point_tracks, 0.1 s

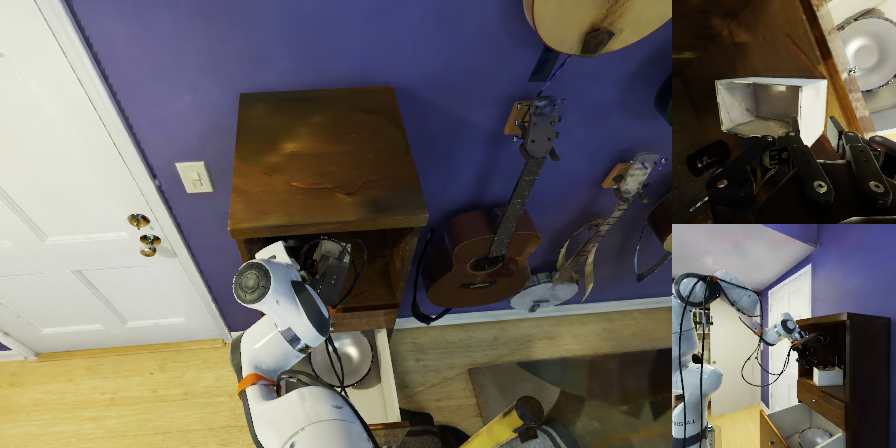R -57 153 999, 22 17 96, -30 95 -10, 33. Camera 1204, 0 -61 -79
0: (296.5, 287.1, 0.883)
1: (315.5, 277.8, 1.001)
2: (308.6, 299.2, 0.996)

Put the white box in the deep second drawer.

0: (298.4, 284.6, 0.895)
1: (316.7, 276.9, 1.013)
2: (309.7, 298.3, 1.006)
